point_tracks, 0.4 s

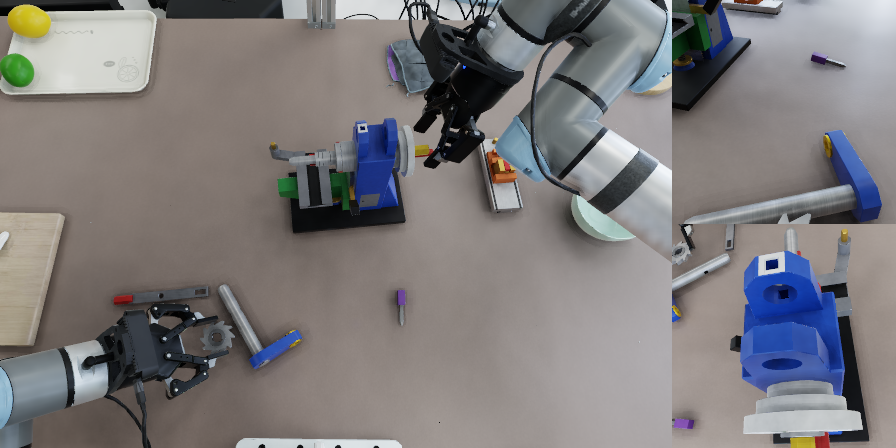R 140 -123 682, -41 53 74, -10 -84 54, 73. L -194 184 702, 70 -4 71, 37 88 -31, 56. Camera 774, 1 -34 -94
0: (474.0, 88.6, 0.593)
1: (431.0, 168.9, 0.657)
2: (418.6, 125.4, 0.707)
10: (140.9, 356.0, 0.616)
11: (223.1, 359.7, 0.690)
12: (210.1, 315.1, 0.713)

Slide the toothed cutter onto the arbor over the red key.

0: (474.1, 88.5, 0.593)
1: (431.0, 168.5, 0.657)
2: (418.8, 125.4, 0.706)
10: (130.7, 355.6, 0.599)
11: (206.7, 344.5, 0.692)
12: (201.3, 322.6, 0.697)
